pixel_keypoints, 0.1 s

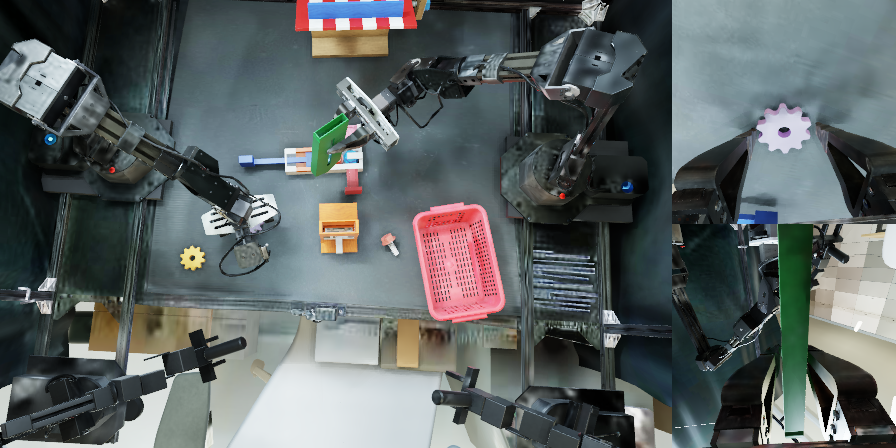R -13 -146 869, -78 62 -7, 63 76 -15, 17. L -192 -5 1054, 1 22 98, -95 30 -6, 59. Camera 1048, 0 -18 -98

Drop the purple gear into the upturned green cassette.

R543325506489379507497391509 L404476499397505499434488499
